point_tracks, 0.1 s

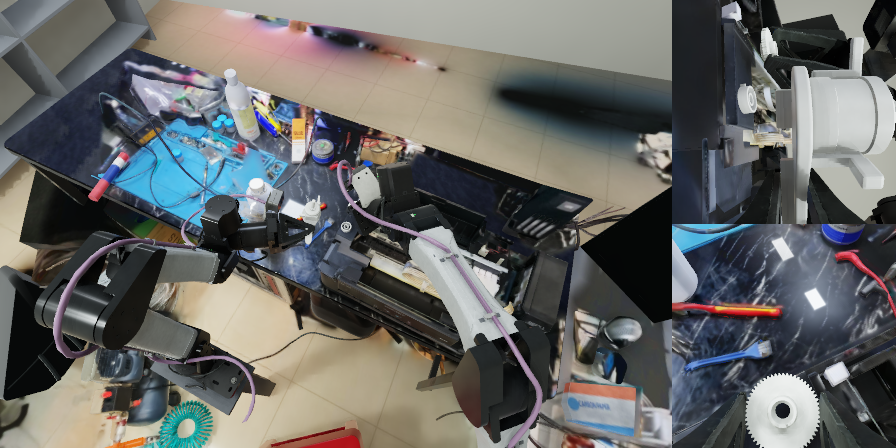R 49 -39 757, -42 -16 89, 80 -52 29, 37. L -61 14 714, 98 -10 18, 13 -36 -92, 11. Camera 783, 0 -49 -87
0: (385.4, 213.8, 0.650)
1: (347.2, 213.5, 0.749)
2: (366.4, 201.2, 0.765)
10: (252.8, 235.7, 0.692)
11: (308.8, 227.6, 0.699)
12: (308.0, 232.5, 0.728)

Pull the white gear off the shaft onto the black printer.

0: (384.6, 216.2, 0.661)
1: (348.3, 215.7, 0.761)
2: (364.9, 205.1, 0.776)
10: (252.8, 235.7, 0.692)
11: (308.6, 228.5, 0.705)
12: (308.1, 231.6, 0.723)
